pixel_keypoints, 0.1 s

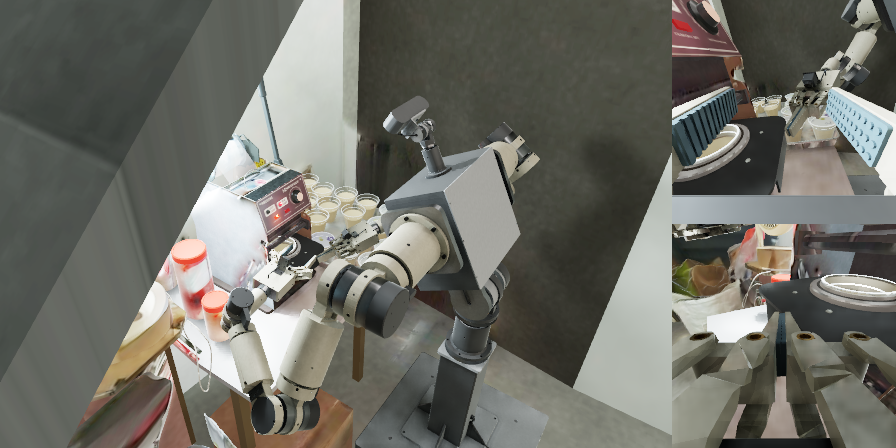R -44 103 1528, -87 45 -21, -44 -51 74, 0. L -94 81 1418, 50 -50 71, 86 42 -30, 70. Camera 1117, 0 -83 -56

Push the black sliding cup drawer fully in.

R516522503484551504481545504 L444571501483548499455525501
